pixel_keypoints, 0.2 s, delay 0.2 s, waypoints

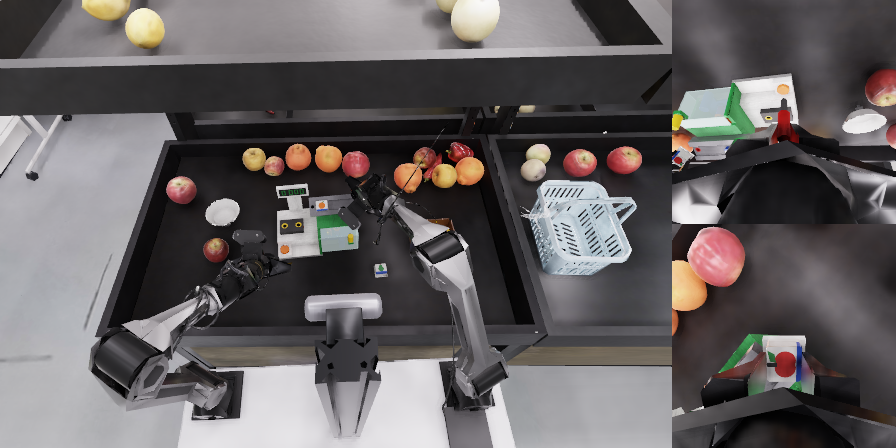R 87 -69 1143, -1 5 100, 70 72 -3, 30. L -178 93 991, 7 -10 99, -100 -4 7, 12. Camera 1084, -2 -54 -84

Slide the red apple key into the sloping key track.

R532458513526462512531469512 L419569500428553500436554501
